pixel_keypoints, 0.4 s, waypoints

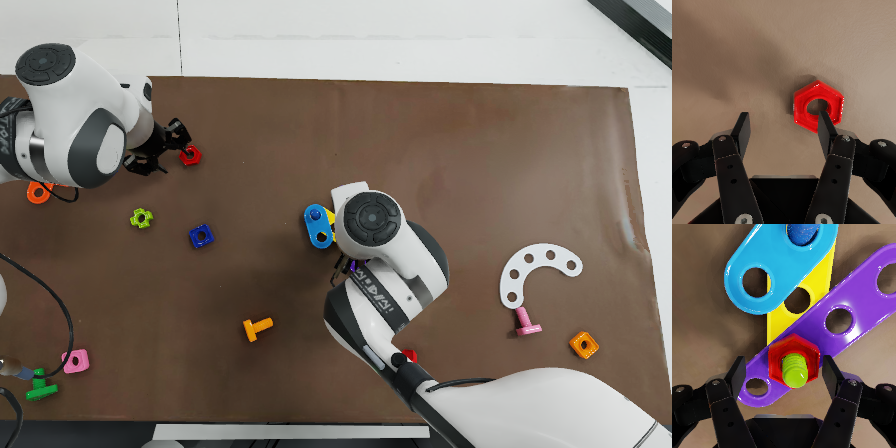R 41 45 732, -2 15 99, 50 -85 14, 74. L -366 -144 744, -3 16 99, 74 -66 13, 59. Camera 760, 2 -15 -99

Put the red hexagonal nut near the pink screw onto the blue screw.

R521518491505557491528499493 L311372500352390499326421501
